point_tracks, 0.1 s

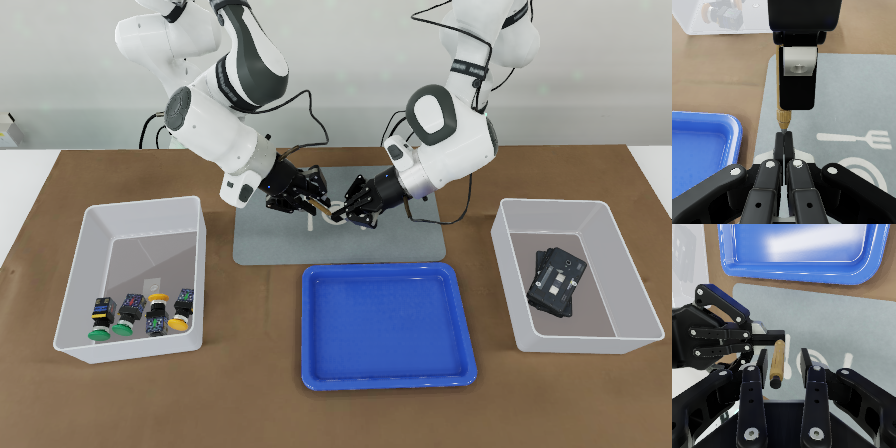R -35 -38 890, 61 41 68, -79 41 45, 36. L 4 -16 914, -80 42 44, -11 -81 58, 3. Camera 853, 2 -58 -81
0: (278.3, 177.5, 0.808)
1: (329.5, 199.5, 0.877)
2: (308.6, 211.2, 0.903)
10: (385.8, 190.8, 0.861)
11: (337.2, 212.0, 0.921)
12: (338.4, 220.8, 0.907)

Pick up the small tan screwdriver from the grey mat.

0: (285.2, 184.3, 0.814)
1: (336.1, 204.9, 0.883)
2: (315.4, 216.8, 0.908)
10: (385.8, 190.8, 0.861)
11: (337.3, 212.7, 0.920)
12: (338.3, 220.2, 0.908)
